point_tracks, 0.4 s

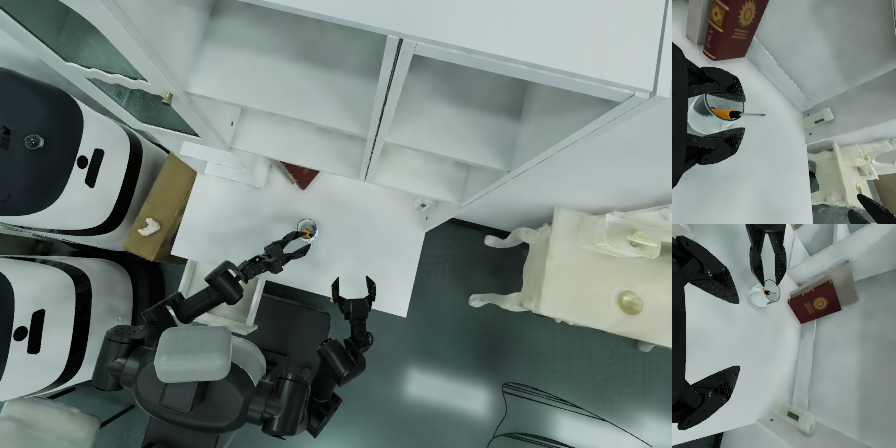R 57 180 1304, -6 -71 70, 100 -5 4, 92. L -111 59 1406, 79 -39 47, 31 92 25, 40. Camera 1533, 0 -16 -99
0: (355.3, 304.6, 1.220)
1: (336.2, 275.9, 1.302)
2: (368.0, 274.3, 1.306)
10: (279.6, 253.1, 1.350)
11: (309.3, 246.7, 1.414)
12: (304.1, 232.2, 1.399)

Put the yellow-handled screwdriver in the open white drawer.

10: (285.6, 250.0, 1.361)
11: (313.3, 239.2, 1.420)
12: (311.6, 234.4, 1.415)
